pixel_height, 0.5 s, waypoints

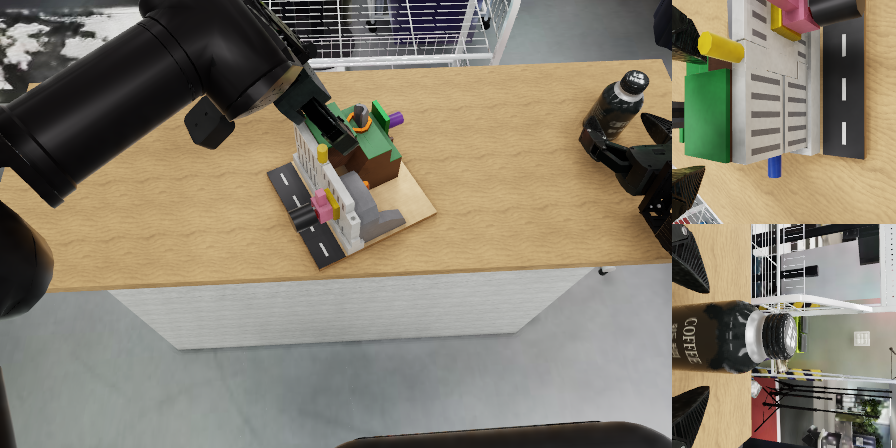R 468 677 550, -5 26 96, 100 0 5, 84. L 6 605 471, 44 87 23, -47 0 89, 85. Camera 827, 0 89 45, 100 0 0

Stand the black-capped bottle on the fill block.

R613111149500500500501 L334118244500500500501
